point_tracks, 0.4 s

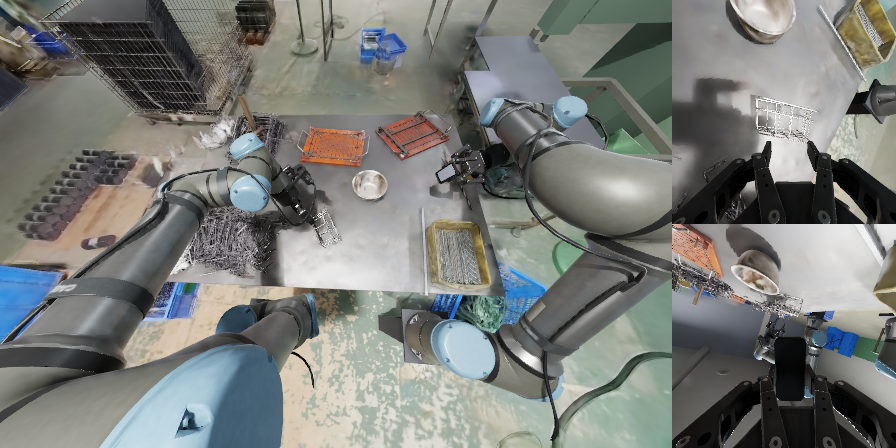R 373 -168 623, -94 34 -2, 34 94 -7, 45. L -100 -24 686, 40 52 75, 51 56 -66, 58. Camera 753, -4 -41 -91
0: (482.7, 160.6, 0.625)
1: (445.3, 164.0, 0.626)
2: (452.9, 182.0, 0.621)
10: (289.2, 196.5, 0.596)
11: (313.1, 223.4, 0.661)
12: (304.3, 212.0, 0.712)

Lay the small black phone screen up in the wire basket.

0: (482.8, 160.6, 0.625)
1: (447.6, 169.5, 0.624)
2: (450.5, 176.4, 0.622)
10: (315.9, 177.5, 0.621)
11: (320.3, 212.1, 0.682)
12: (308.7, 200.9, 0.722)
